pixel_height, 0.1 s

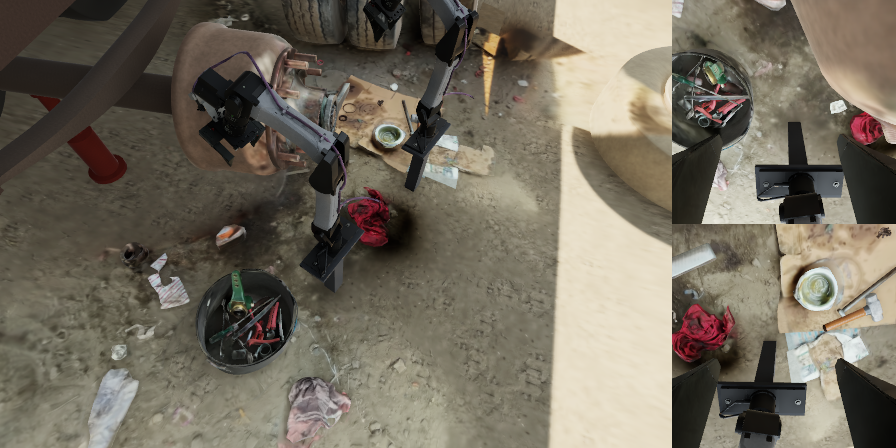R 165 745 1235, -37 89 27, 58 -1 82, 87. L -264 746 676, -38 88 28, 60 1 80, 87. Camera 1387, 0 86 51, 100 0 0

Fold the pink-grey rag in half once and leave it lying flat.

L238156634499497499500
